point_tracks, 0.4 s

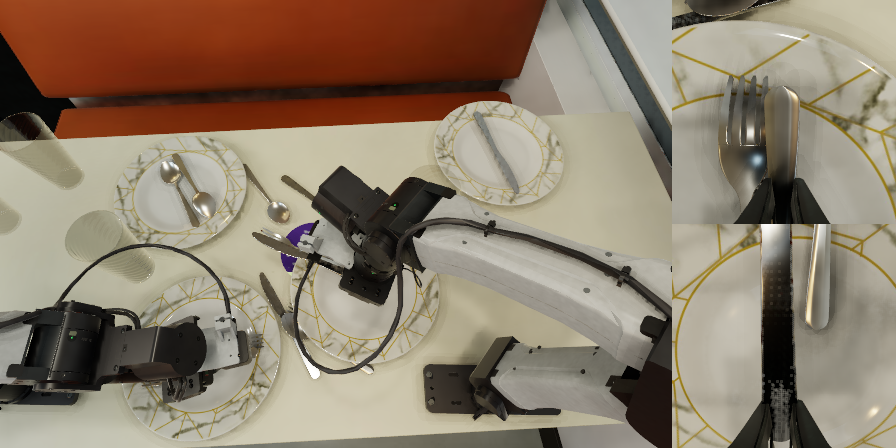R 41 85 628, -13 38 92, 39 -83 40, 12. L -175 208 621, 44 30 85, 24 87 -43, 11. Camera 688, -2 -44 -90
0: (380.2, 254.7, 0.518)
1: (358.7, 287.7, 0.621)
2: (366.2, 269.5, 0.634)
10: (158.8, 358.1, 0.519)
11: (223.4, 369.6, 0.614)
12: (221.0, 349.0, 0.628)

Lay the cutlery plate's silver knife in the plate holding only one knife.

0: (396.0, 244.4, 0.501)
1: (372.3, 276.4, 0.607)
2: (377.3, 265.0, 0.615)
10: (158.7, 358.1, 0.519)
11: (223.9, 374.2, 0.612)
12: (220.5, 344.6, 0.631)
